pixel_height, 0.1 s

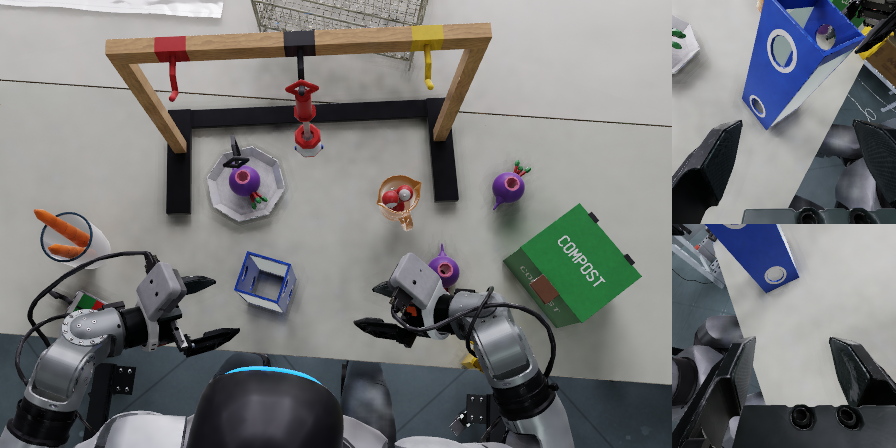R 48 863 102, -79 60 16, 46 40 79, 54. L -156 842 98, 83 49 27, 48 -36 -80, 80. Camera 927, 0 97 25, 100 0 0

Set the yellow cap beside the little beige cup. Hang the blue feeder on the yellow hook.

R395310081499496485484 L219299092510519505500
